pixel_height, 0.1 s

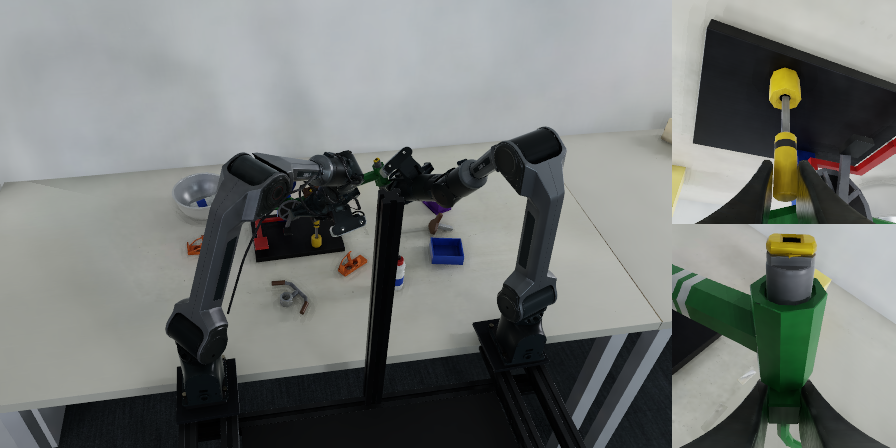R 134 871 1124, -48 53 69, 70 -25 67, 16. L -29 897 1049, -27 87 42, -86 -2 -51, 12. Camera 1000, 1 66 75, 100 -2 0

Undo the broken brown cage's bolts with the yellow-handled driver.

R388187129500500500484 L317218093498499501488
